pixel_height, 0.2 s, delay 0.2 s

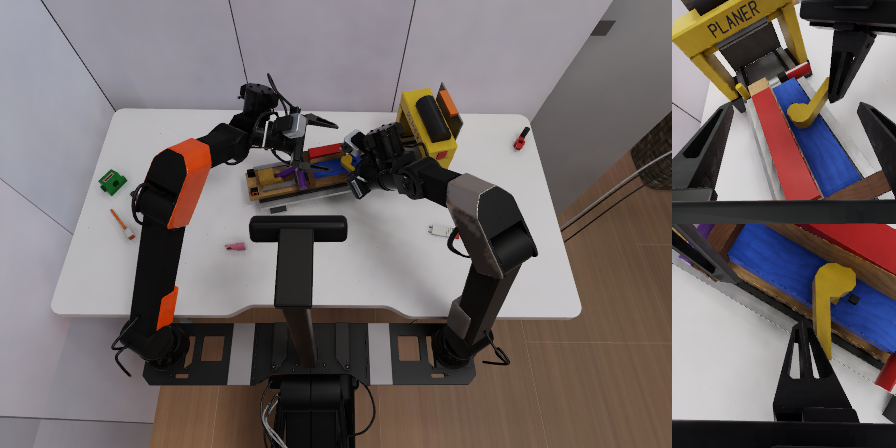R 53 781 528, -47 74 48, 72 0 70, 0. L 3 730 568, 97 26 -4, -12 31 -94, 96. Camera 896, 2 89 46, 100 -2 0

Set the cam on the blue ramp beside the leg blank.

R363174117500500501500 L331148166500500500501
